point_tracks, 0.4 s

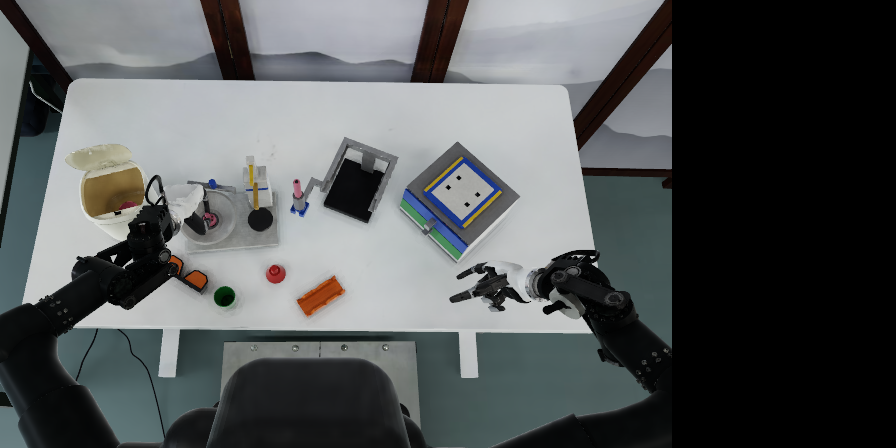R 224 122 1034, -95 3 30, 28 -29 91, 90, tips -54 103 180, -55 208 187, -61 125 142, -81 131 131, -100 135 121. L -269 -16 1178, 49 28 83, -9 -93 37, 8, tips 44 117 193, 51 155 204, 49 121 147, 71 121 140, 92 120 134. Camera 1165, 1 -36 -93
0: (524.4, 289.9, 0.998)
1: (453.8, 301.7, 0.984)
2: (458.8, 278.3, 1.085)
3: (-0.054, 0.103, 0.180)
4: (-0.055, 0.208, 0.187)
5: (-0.061, 0.125, 0.142)
6: (-0.081, 0.131, 0.131)
7: (-0.100, 0.135, 0.121)
10: (167.3, 198.9, 1.079)
11: (209.1, 210.7, 1.183)
12: (209.2, 222.7, 1.173)
13: (0.044, 0.117, 0.193)
14: (0.051, 0.155, 0.204)
15: (0.049, 0.121, 0.147)
16: (0.071, 0.121, 0.140)
17: (0.092, 0.120, 0.134)

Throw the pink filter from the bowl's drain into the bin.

10: (163.4, 193.9, 1.056)
11: (206.3, 207.9, 1.159)
12: (206.4, 216.7, 1.152)
13: (0.044, 0.116, 0.193)
14: (0.051, 0.156, 0.204)
